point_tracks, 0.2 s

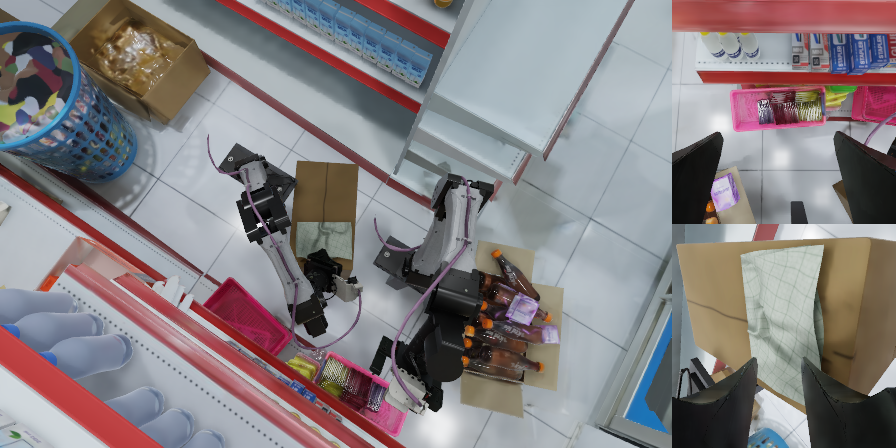R -33 94 1164, 46 -42 78, -4 87 50, 34. L 117 318 825, -44 82 36, -85 -51 13, 87. Camera 1619, 0 -21 -98
0: (301.5, 280.1, 1.071)
1: (324.4, 249.4, 1.150)
2: (323.8, 265.2, 1.177)
10: (426.1, 340.8, 0.782)
11: (371.5, 369.1, 0.832)
12: (418.2, 399.4, 0.819)

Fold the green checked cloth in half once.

0: (299.5, 276.0, 1.009)
1: (324.0, 250.7, 1.103)
2: (323.1, 269.5, 1.120)
10: (426.1, 340.8, 0.782)
11: (371.5, 369.2, 0.832)
12: (418.2, 399.4, 0.818)
